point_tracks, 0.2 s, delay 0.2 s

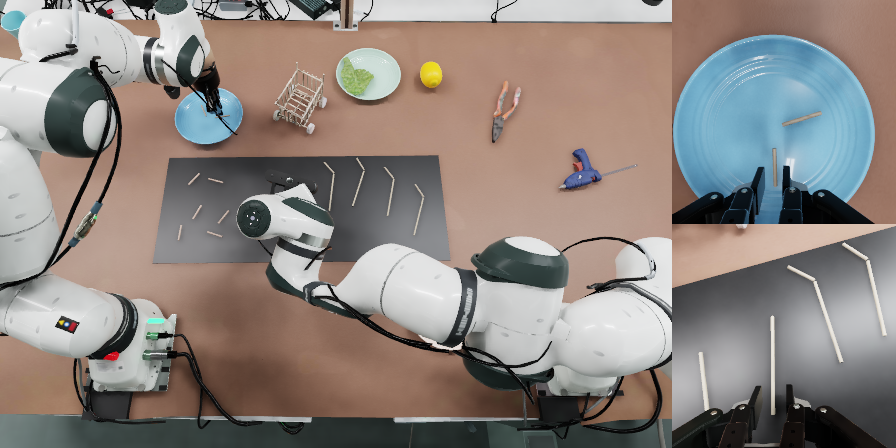R -104 -32 1071, 14 -6 99, 96 27 -11, 27. L -343 -336 1171, 0 36 93, -17 -92 35, 21. Camera 1017, 0 -36 -93
0: (285.5, 214.0, 0.952)
1: (288.8, 209.8, 1.074)
2: (305.6, 214.6, 1.068)
10: (206.0, 80.7, 1.059)
11: (218.0, 103.3, 1.178)
12: (218.9, 114.8, 1.164)

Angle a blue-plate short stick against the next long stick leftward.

0: (285.3, 214.9, 0.958)
1: (288.2, 210.6, 1.079)
2: (304.8, 215.3, 1.075)
10: (207.0, 84.7, 1.071)
11: (218.6, 106.7, 1.190)
12: (219.6, 118.2, 1.176)
